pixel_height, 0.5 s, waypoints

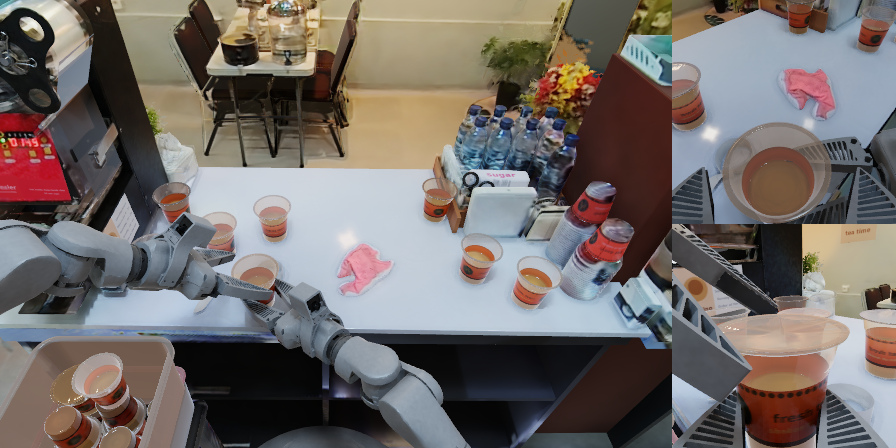R -150 716 549, -69 25 68, 71 4 71, 65. L -164 646 537, 54 69 49, 67 -1 -74, 119. Camera 787, 1 68 73, 100 -2 0

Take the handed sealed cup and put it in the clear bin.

R259292071500500500496 L256273129501500500501
